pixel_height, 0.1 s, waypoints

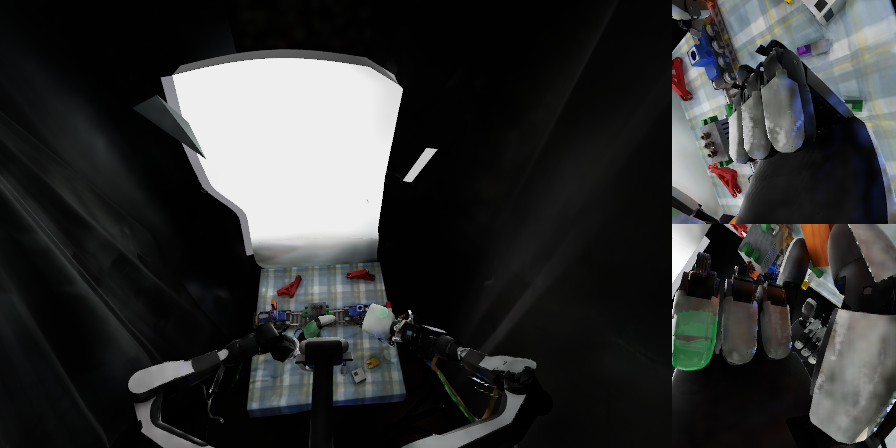R 90 1098 451, -38 90 -22, 83 23 -50, 18, tips 53 100 64, 60 57 69, 27 85 -6, 44 78 -15, 57 75 -29. L -34 1029 421, 57 13 81, 12 96 -24, 90, tips 32 -132 74, 37 -16 84, 19 -77 4, 34 -75 -9, 48 -74 -22. Camera 1183, -2 77 64, 100 3 0

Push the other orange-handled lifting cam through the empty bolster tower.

R372330091490511513482t500500500 L335332155499500500505t500502500i500498500
